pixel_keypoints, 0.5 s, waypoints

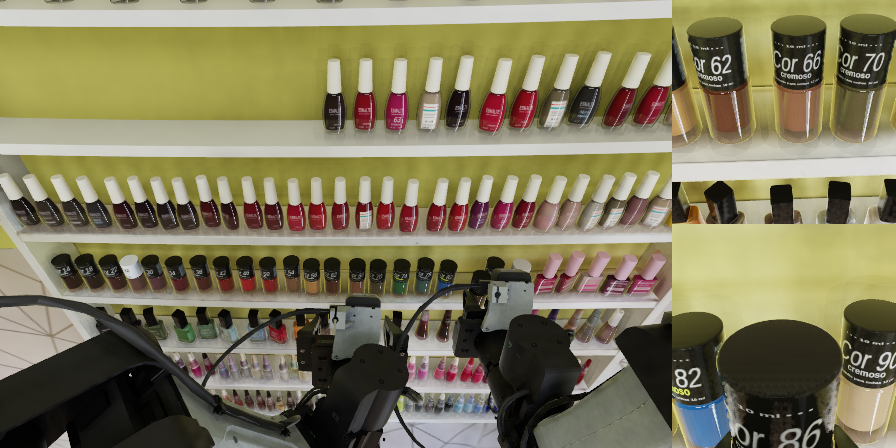R 215 112 583, 3 -50 86, 100 0 -3, 28. L 23 146 559, 3 -44 90, 100 3 -2, 98. Camera 505, -1 -77 -63

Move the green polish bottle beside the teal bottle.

R662681543624595537647595537 L516750500558650500474646500
